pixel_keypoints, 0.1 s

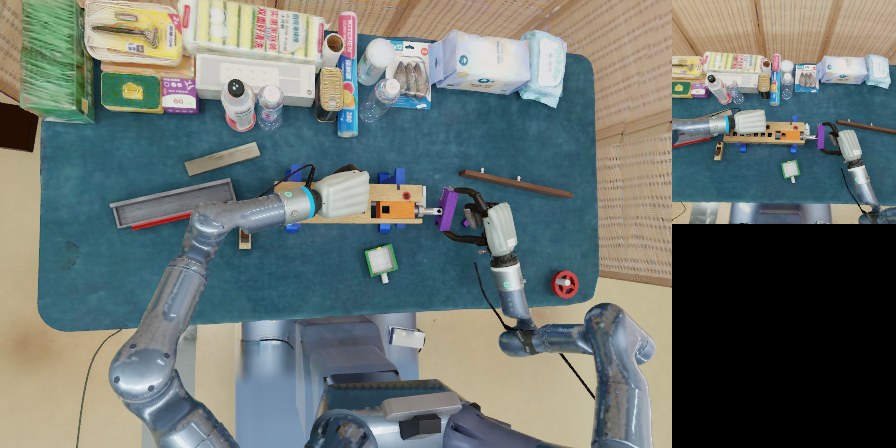R 256 -25 864, -94 -25 25, 11 -88 -47, 92, tips -25 74 138, -35 151 141, -40 78 98, -55 78 85, -68 79 71. L 8 -68 811, -11 -18 98, 99 0 11, 0, tips -9 101 104, 11 107 141, 17 79 86, 33 80 75, 51 81 70. Camera 948, 20 -4 -98

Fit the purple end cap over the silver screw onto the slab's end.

R672503500612503488620462513t500500500 L512461507507452506498451505t500500500i500500500l500500500
